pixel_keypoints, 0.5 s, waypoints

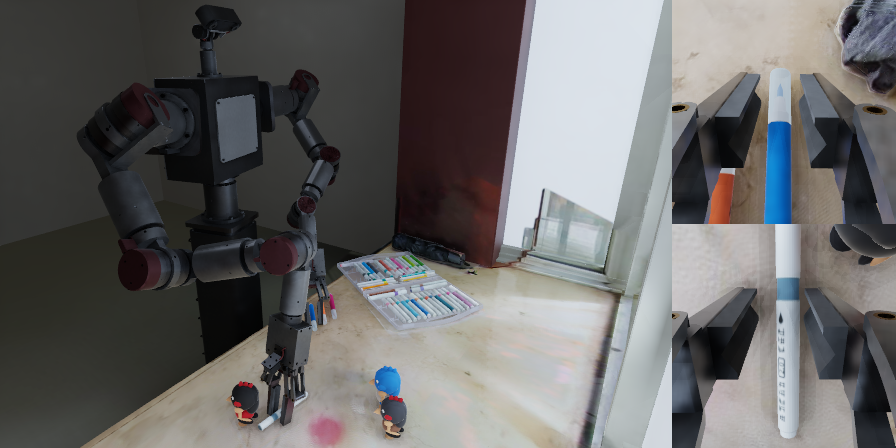R -115 381 914, -14 97 19, -75 -23 62, 27. L -60 261 1226, 9 91 -41, -99 4 -13, 23. Camera 687, 0 -94 -34

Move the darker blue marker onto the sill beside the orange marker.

R451699500453790498435771502 L476564501468628503488626504
